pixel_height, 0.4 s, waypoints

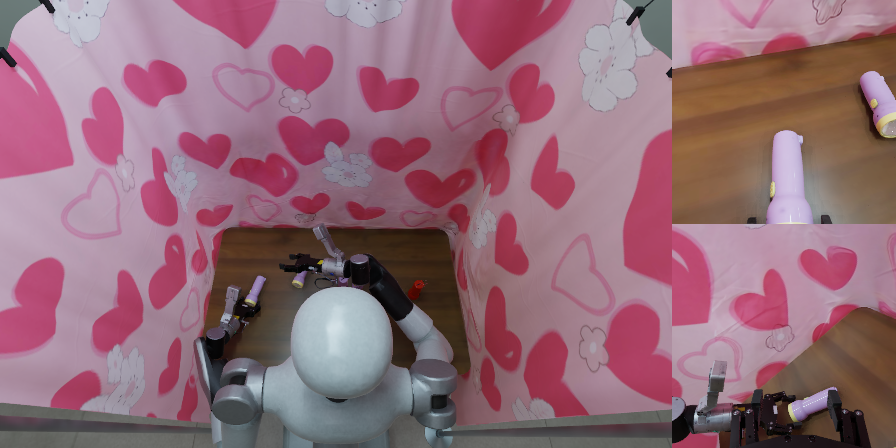R -155 1100 505, -92 30 26, 38 53 76, 61. L -327 1333 439, 21 63 74, 96 0 -28, 62. Camera 1364, 0 86 51, 100 0 0

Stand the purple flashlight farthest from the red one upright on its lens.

R289262264500500500501 L251300026500501500492
